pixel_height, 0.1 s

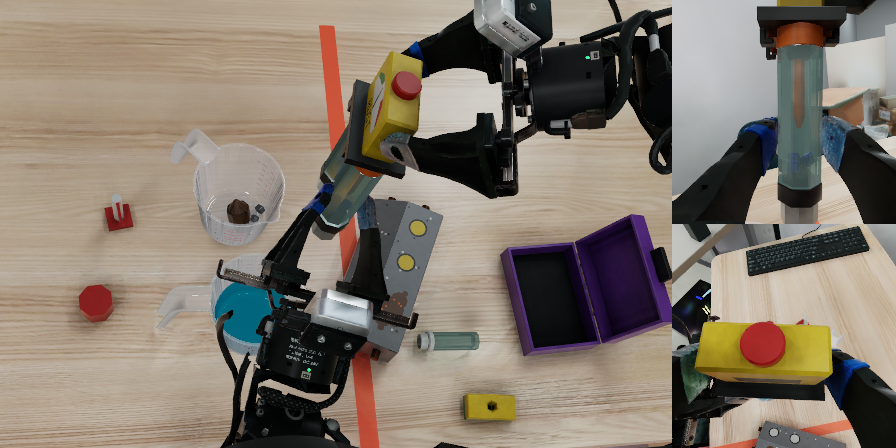R 137 517 317, -88 47 5, 13 14 98, 66. L 121 601 282, 21 -37 91, 98 13 -17, 27. Camera 865, 17 91 39, 98 -18 0

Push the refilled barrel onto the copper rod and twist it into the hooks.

R393105350500500499459 L347198264500496500473
